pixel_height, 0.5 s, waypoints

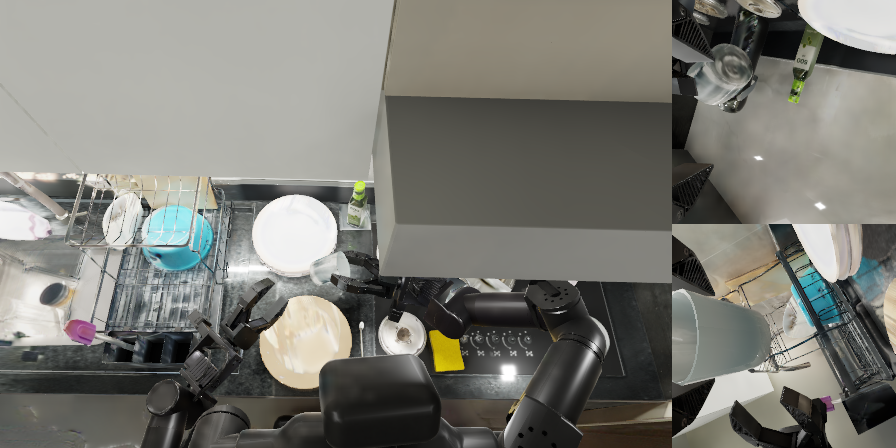R 9 1063 387, -97 -5 22, -18 -45 -87, 73. L -121 1037 323, 66 -6 75, -27 -95 16, 88. Camera 1279, 1 90 43, 100 -1 0

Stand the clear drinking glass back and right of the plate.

R343274173501504463459 L280288244500500500501
